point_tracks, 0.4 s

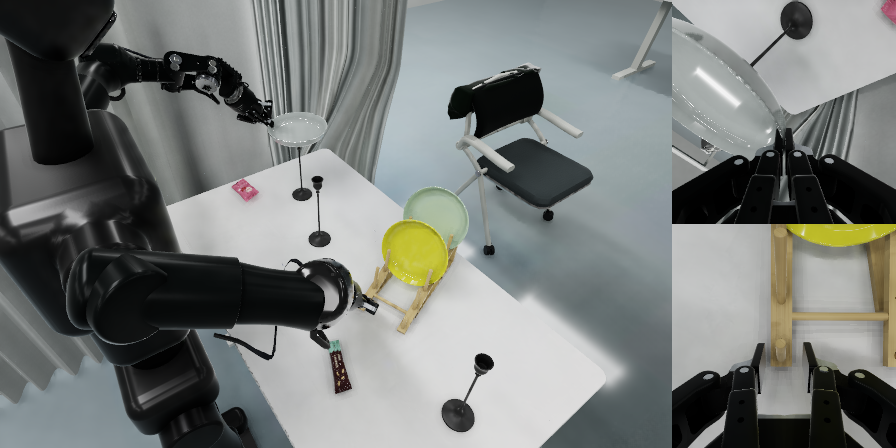R 66 188 1040, 36 23 91, 82 39 -42, 34. L -203 -307 1262, 47 31 82, -88 13 46, 5. Camera 901, 0 -73 -68
0: (346.2, 295.3, 0.931)
1: (353.3, 293.8, 1.051)
2: (371.2, 303.8, 1.029)
10: (244.0, 101.7, 1.163)
11: (266.5, 124.5, 1.267)
12: (273.0, 122.6, 1.256)

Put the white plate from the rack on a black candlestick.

0: (348.7, 296.2, 0.953)
1: (360.0, 297.4, 1.066)
2: (367.8, 301.7, 1.056)
10: (244.3, 103.7, 1.165)
11: (264.6, 126.9, 1.273)
12: (275.1, 123.9, 1.256)
